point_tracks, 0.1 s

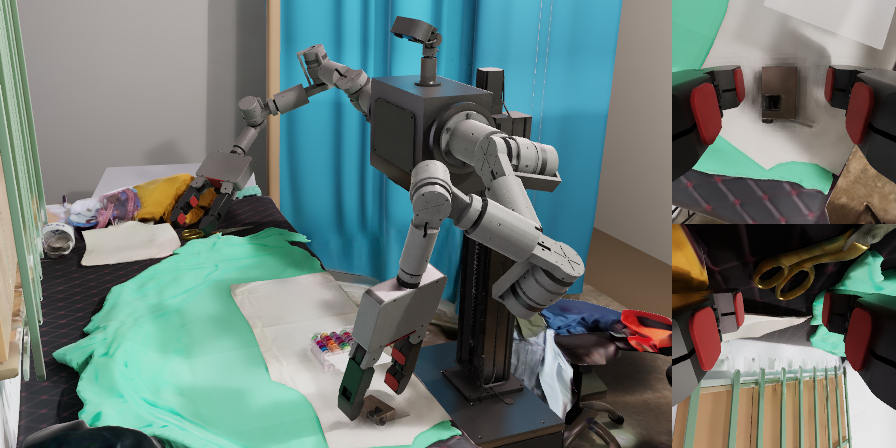R -460 2 2352, -42 79 -46, 86 17 -48, 106. L 71 335 1450, -19 82 54, 77 -22 60, 106. Camera 849, 0 -94 -34
0: (209.4, 195.6, 2.407)
1: (175.7, 221.3, 2.383)
2: (206.0, 228.2, 2.322)
10: (386.1, 351.1, 1.385)
11: (395.7, 384.4, 1.488)
12: (347.8, 407.6, 1.413)

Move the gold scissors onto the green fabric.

0: (209.5, 197.3, 2.409)
1: (175.9, 223.1, 2.385)
2: (206.1, 229.9, 2.324)
10: (384.0, 352.6, 1.388)
11: (394.5, 386.7, 1.489)
12: (346.0, 409.0, 1.415)
